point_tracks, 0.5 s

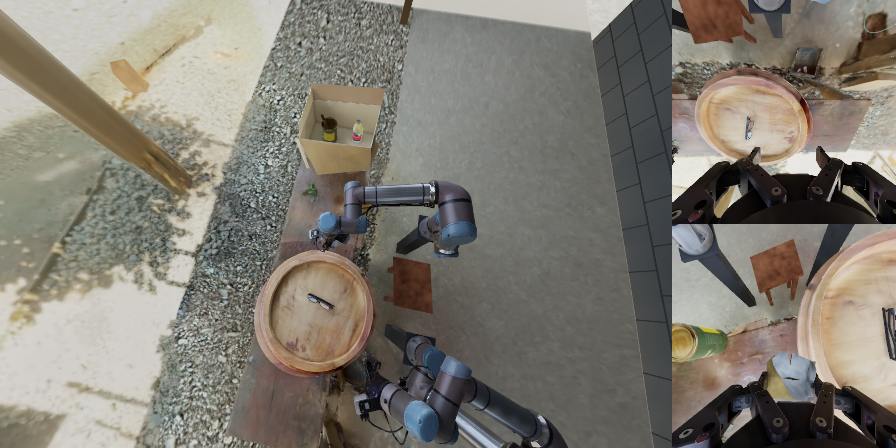R -19 83 1180, 4 30 95, -46 85 -24, 68. L 80 553 844, -48 15 87, -21 93 -28, 87. Camera 1384, 0 -29 -96
0: (330.9, 234.1, 1.066)
1: (336.4, 232.7, 1.191)
2: (328.4, 247.5, 1.170)
10: (378.3, 388.6, 0.740)
11: (354.9, 389.8, 0.829)
12: (360.3, 357.4, 0.859)

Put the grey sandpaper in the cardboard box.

0: (338.0, 193.5, 1.072)
1: (342.6, 199.6, 1.191)
2: (338.2, 207.6, 1.179)
